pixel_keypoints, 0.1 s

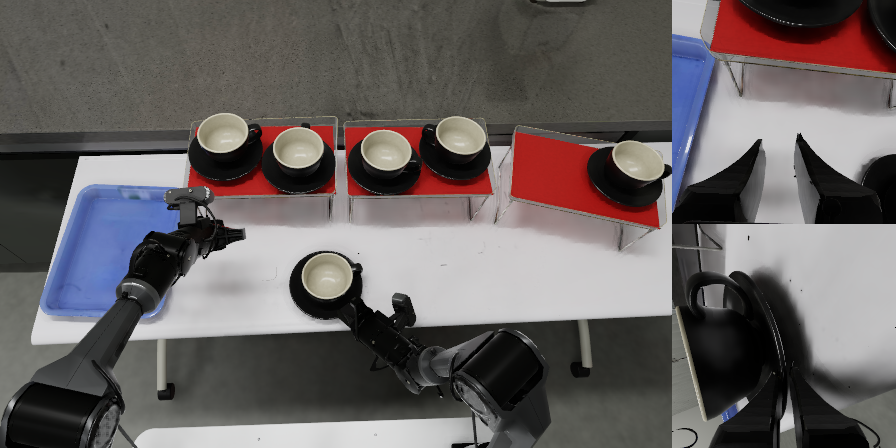R 24 182 944, -55 -32 77, 31 78 54, 6. L -238 14 877, 5 -13 99, 99 -10 -6, 22. Camera 936, 3 -48 -88

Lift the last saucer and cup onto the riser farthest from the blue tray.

R547671491510621492512630489 L357527504391509503368513504
